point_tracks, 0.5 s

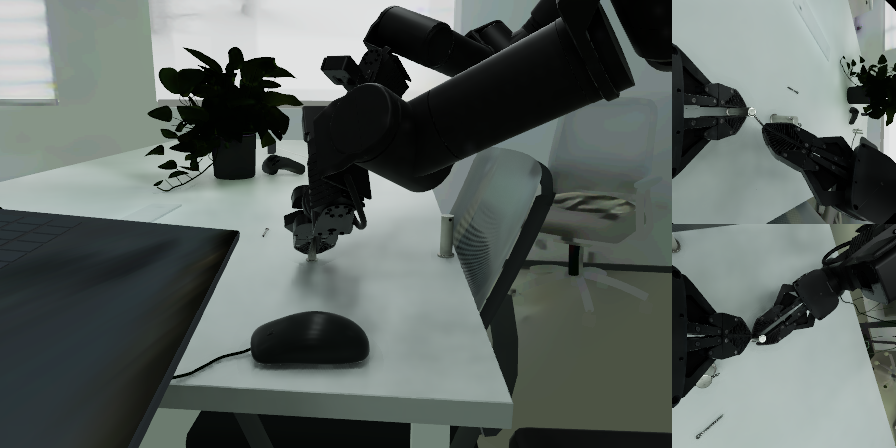R -14 -26 873, -35 90 -28, -81 -14 56, 1. L -35 29 848, -13 35 93, 99 -4 16, 13. Camera 258, 0 -97 -24
0: (353.1, 141.3, 0.907)
1: (332.5, 208.3, 0.867)
2: (321.3, 206.6, 0.879)
10: (321.4, 213.8, 0.737)
11: (323.5, 243.0, 0.850)
12: (301.5, 243.9, 0.845)

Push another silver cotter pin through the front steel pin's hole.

0: (353.3, 142.8, 0.905)
1: (332.2, 209.7, 0.865)
2: (321.8, 208.1, 0.876)
10: (323.9, 217.1, 0.738)
11: (322.3, 247.0, 0.850)
12: (309.1, 247.7, 0.847)
